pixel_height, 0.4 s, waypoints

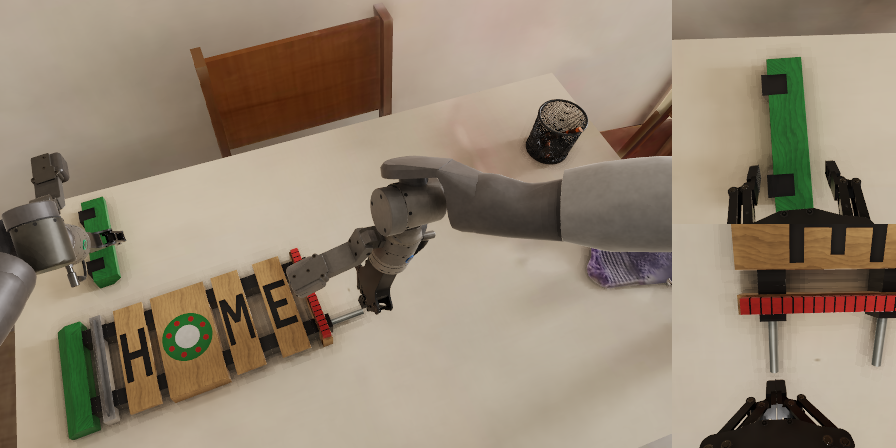R 46 766 329, -16 98 -6, -36 0 93, 0. L -400 752 423, -19 87 46, 93 1 37, 63. Camera 811, 0 85 53, 100 0 0

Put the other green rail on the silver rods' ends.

R365302045500500500500 L102251021500500500501
